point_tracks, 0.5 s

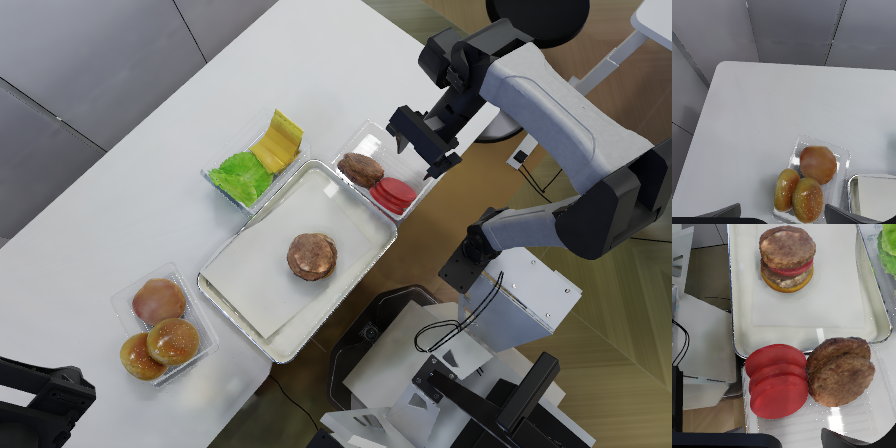R 150 -117 687, -44 56 70, -65 -74 18, 68. L -338 210 431, -57 -27 77, 61 -77 18, 74. Camera 765, 0 -23 -97
0: (458.5, 112.9, 0.604)
1: (431.8, 178.8, 0.680)
2: (399.6, 146.0, 0.695)
10: (46.1, 484.5, 0.338)
11: (80.2, 367.4, 0.440)
12: (20.3, 435.3, 0.423)

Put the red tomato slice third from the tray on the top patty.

0: (455.0, 113.4, 0.612)
1: (429.3, 179.7, 0.684)
2: (395.5, 148.3, 0.697)
10: (46.0, 484.4, 0.338)
11: (80.3, 367.4, 0.440)
12: (20.5, 435.3, 0.423)
